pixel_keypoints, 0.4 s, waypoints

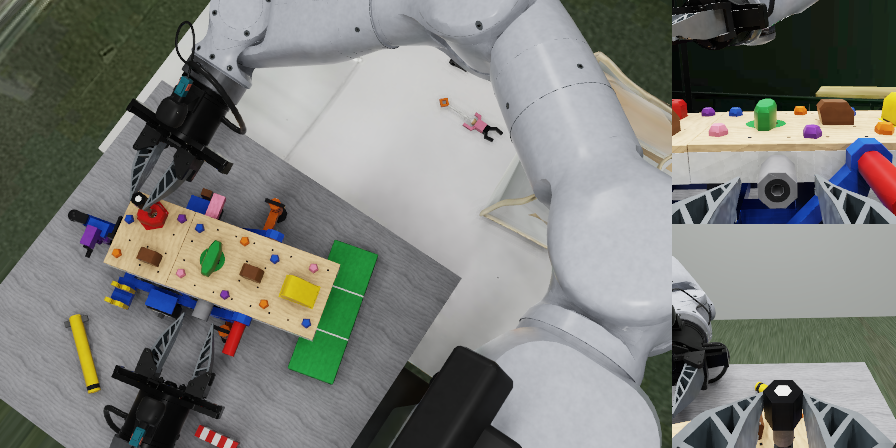R -231 -32 958, -55 83 6, -82 -55 16, 18. L -176 129 1014, 35 -91 21, 94 34 -8, 37. Camera 1240, 0 -23 -97

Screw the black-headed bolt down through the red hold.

R362334500314467501302453499 L328774503385648502346627502
